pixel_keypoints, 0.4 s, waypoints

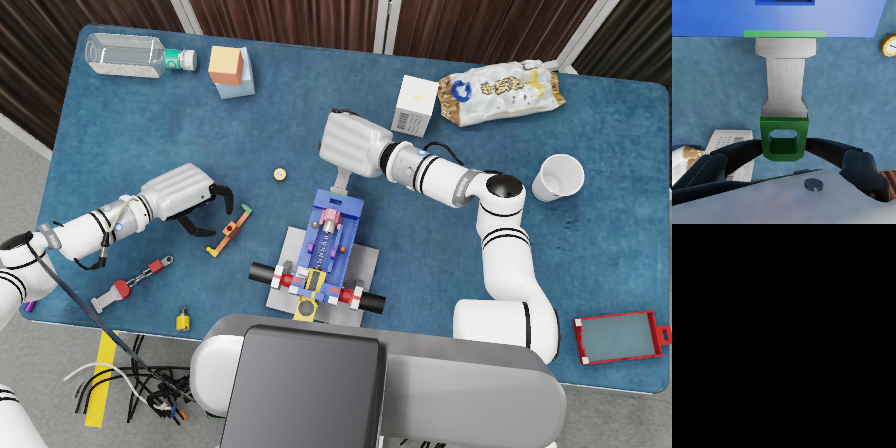R 26 -128 1038, 9 -7 99, -97 -24 7, 31, tips -10 73 129, -9 127 135, -15 88 81, -33 87 76, -52 92 73. L -202 -5 1077, 52 54 66, 60 -78 17, 35, tips -7 70 138, -6 126 145, 6 89 89, 23 90 84, 42 97 82. Camera 1105, 0 -21 -98

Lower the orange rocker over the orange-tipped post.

R508387498520394499509391497t500500500i500500500r500500500 L338436500396476500375516499t500501500i500500500
